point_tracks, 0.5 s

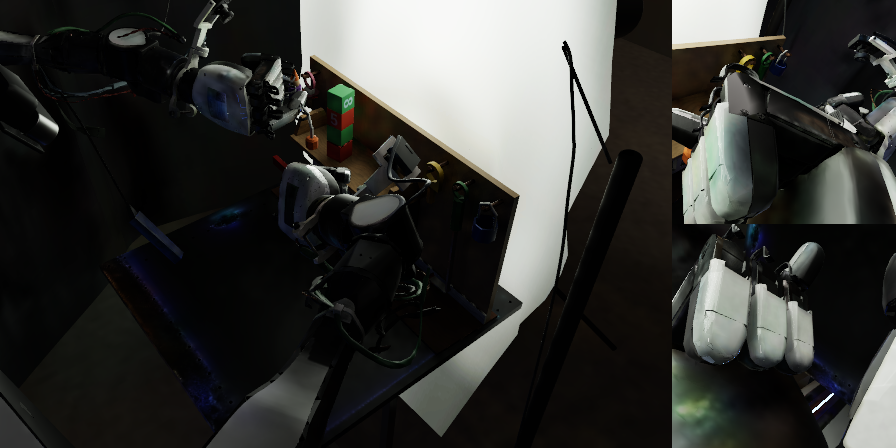R 25 -1 841, 28 46 84, 76 43 -49, 42, tips 36 104 66, 38 36 73, 24 73 2, 39 70 -12, 51 69 -27. L -62 -191 931, 73 -7 67, 61 51 -61, 17, tips 12 -96 85, 10 -53 86, 14 -77 23, 30 -77 13, 48 -76 3. Camera 775, 0 -75 -67
0: (328.7, 174.9, 0.740)
1: (336.8, 213.0, 0.856)
2: (373.7, 233.5, 0.826)
3: (0.036, 0.104, 0.066)
4: (0.038, 0.036, 0.073)
5: (0.024, 0.073, 0.002)
6: (0.039, 0.070, -0.012)
7: (0.051, 0.069, -0.027)
10: (222.7, 86.3, 0.850)
11: (300.6, 97.4, 0.919)
12: (286.3, 87.6, 0.942)
13: (0.012, -0.096, 0.085)
14: (0.010, -0.053, 0.086)
15: (0.014, -0.077, 0.023)
16: (0.030, -0.077, 0.013)
17: (0.048, -0.076, 0.003)

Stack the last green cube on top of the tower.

0: (329.4, 179.1, 0.737)
1: (335.7, 215.6, 0.855)
2: (376.1, 238.4, 0.822)
4: (0.038, 0.037, 0.073)
10: (250.6, 62.5, 0.838)
11: (324.4, 70.2, 0.911)
12: (316.1, 65.1, 0.923)
14: (0.010, -0.052, 0.086)
